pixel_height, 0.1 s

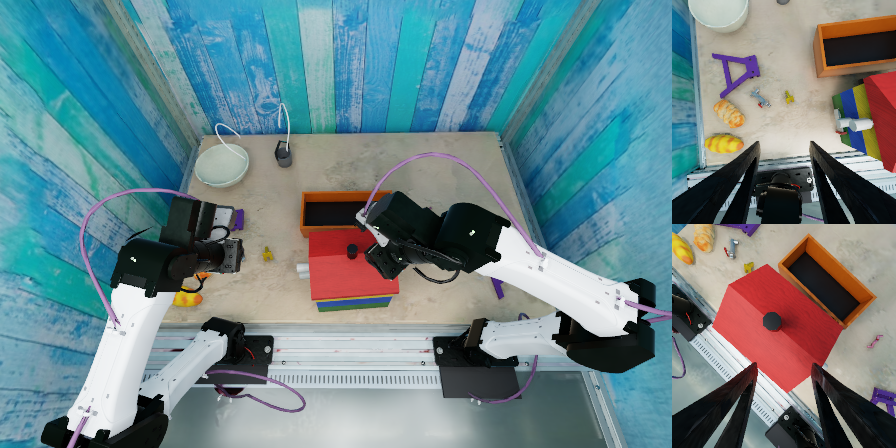R 73 585 266, -34 88 34, 71 1 70, 51. L -250 615 283, 5 88 47, 99 0 -11, 51. Camera 852, -2 87 49, 100 2 0

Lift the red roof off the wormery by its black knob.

R367250266503491502499 L230252237500500500499
